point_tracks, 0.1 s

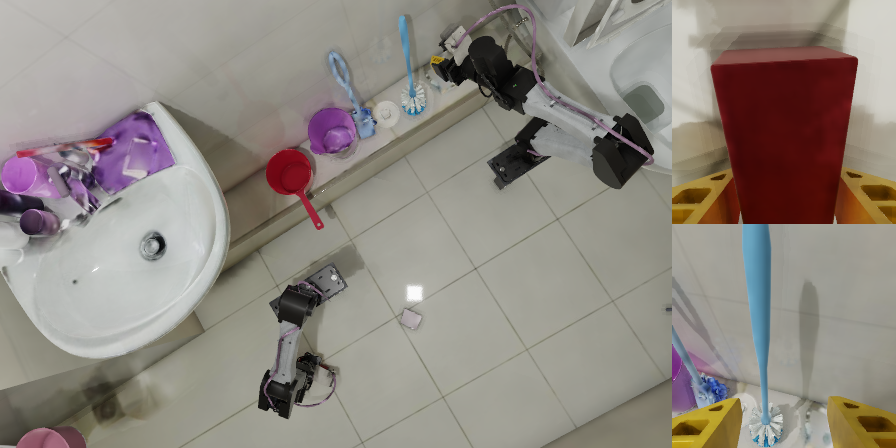R 258 -415 1259, -55 -54 64, 68 -73 -4, 44. L -90 520 1894, 12 20 97, -36 92 -15, 43. Camera 1665, -16 -9 -98
0: (478.9, 69.6, 1.182)
1: (433.9, 61.9, 1.260)
2: (452.1, 42.0, 1.257)
10: (305.6, 369.5, 1.777)
11: (308.1, 375.7, 1.889)
12: (314.5, 359.0, 1.899)

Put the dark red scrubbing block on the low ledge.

0: (478.9, 69.7, 1.183)
1: (433.8, 62.0, 1.260)
2: (452.2, 41.9, 1.257)
10: (304.6, 371.1, 1.764)
11: (309.3, 371.9, 1.879)
12: (311.3, 366.5, 1.882)
